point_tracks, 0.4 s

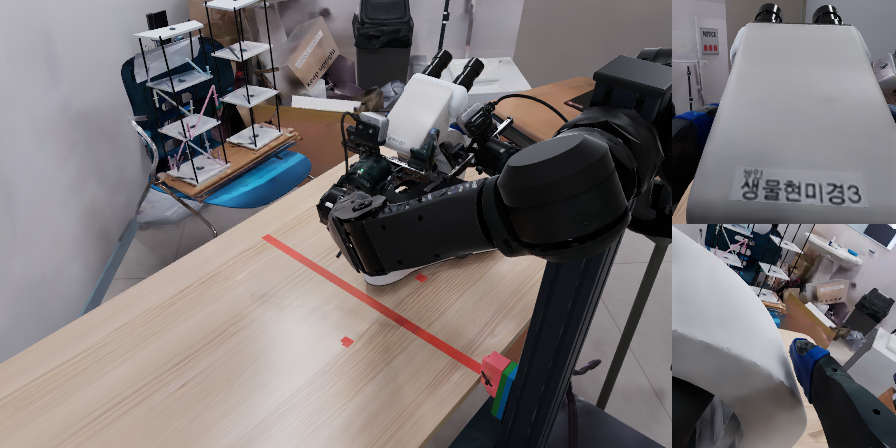R 203 -168 1079, -57 -45 69, 73 -66 17, 32. L 125 -164 965, 58 -72 38, 78 36 -51, 83. Camera 768, 0 -79 -61
0: (494.7, 157.4, 0.996)
1: (435.8, 142.2, 1.074)
2: (455.3, 124.5, 1.083)
10: (371.1, 174.7, 0.920)
11: (438.8, 134.0, 0.939)
12: (386.1, 116.8, 0.992)

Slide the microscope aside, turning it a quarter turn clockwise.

0: (492.7, 158.9, 0.991)
1: (440.3, 137.4, 1.072)
2: (448.1, 130.6, 1.076)
10: (373.0, 174.0, 0.919)
11: (437.3, 132.0, 0.942)
12: (390.9, 116.9, 0.988)
